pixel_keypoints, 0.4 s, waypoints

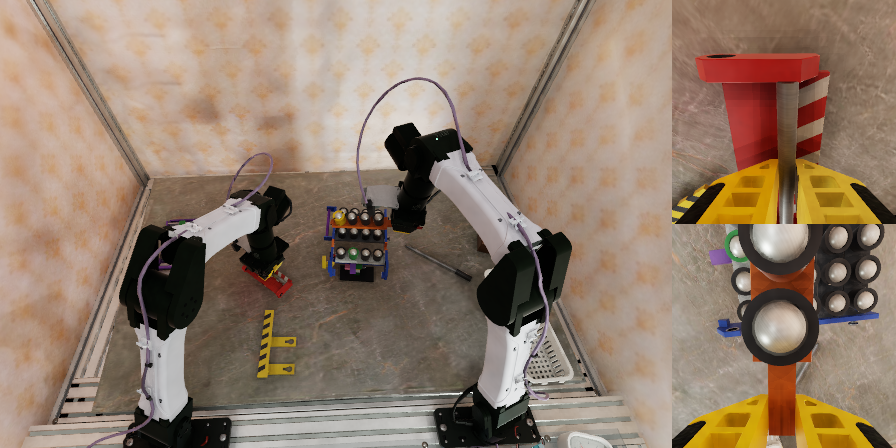R 144 -4 797, -9 49 87, 15 -85 50, 14. L -167 118 896, -2 62 78, 61 -61 50, 9. Camera 833, 2 -62 -78

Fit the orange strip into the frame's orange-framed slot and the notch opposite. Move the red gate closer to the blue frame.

R583457552569511542568501535 L427534519436571514430579518
